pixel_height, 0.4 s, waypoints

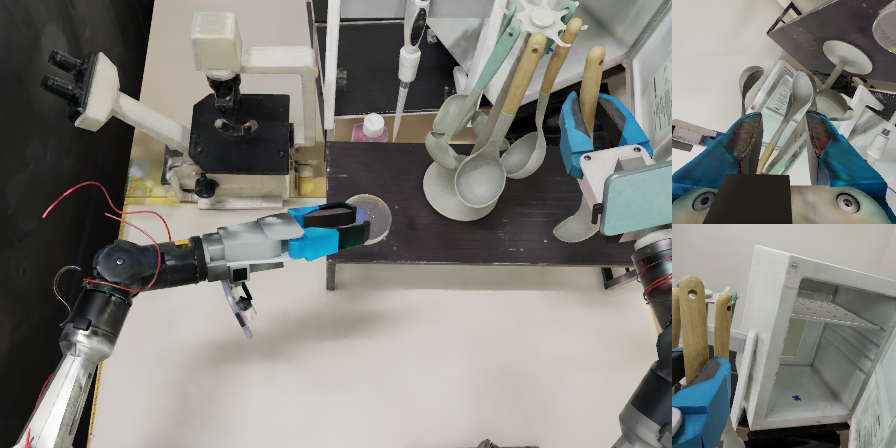R 317 516 409, -7 5 100, 97 -23 8, 20. L 49 675 325, 93 24 28, -37 55 74, 40. Camera 1046, 3 90 43, 100 -3 0

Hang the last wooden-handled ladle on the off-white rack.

R581097528501502499480 L356223371
